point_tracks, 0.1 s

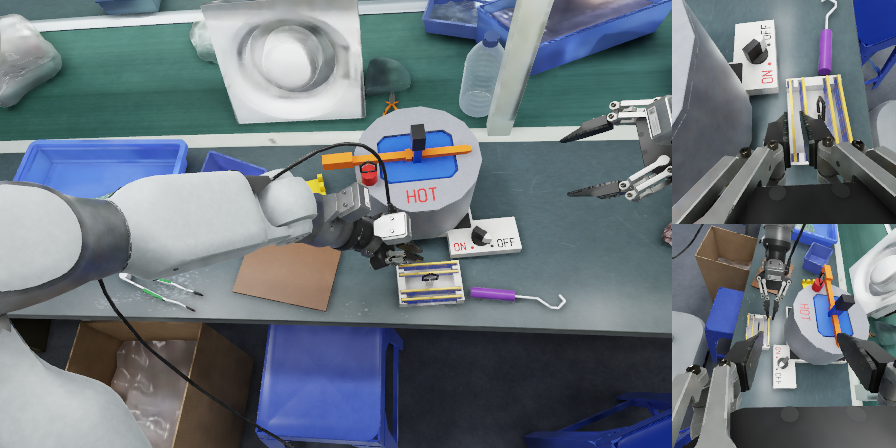R 290 -71 580, -65 19 73, -4 -97 22, 69. L 144 55 824, 72 27 64, 4 90 -43, 11. Camera 850, -12 -44 -89
0: (687.7, 134.3, 0.492)
1: (576.4, 201.4, 0.571)
2: (565.6, 132.8, 0.590)
10: (371.9, 238.4, 0.747)
11: (419.0, 263.6, 0.818)
12: (416.9, 247.2, 0.831)

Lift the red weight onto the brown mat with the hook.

0: (687.7, 134.3, 0.492)
1: (576.5, 201.7, 0.570)
2: (565.6, 132.3, 0.590)
10: (375.0, 244.4, 0.728)
11: (421.0, 272.7, 0.799)
12: (419.2, 253.9, 0.814)
